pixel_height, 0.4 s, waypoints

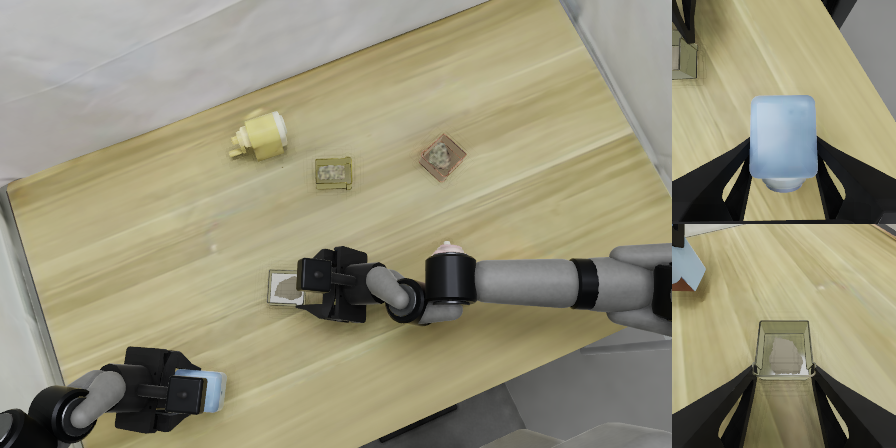R -47 907 122, -79 61 3, 4 0 100, 52. L -203 867 -24, 53 85 -4, -8 0 -100, 53. Camera 945, 0 97 24, 100 0 0

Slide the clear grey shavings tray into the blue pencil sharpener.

R291319038501501501495 L186379080500484499495
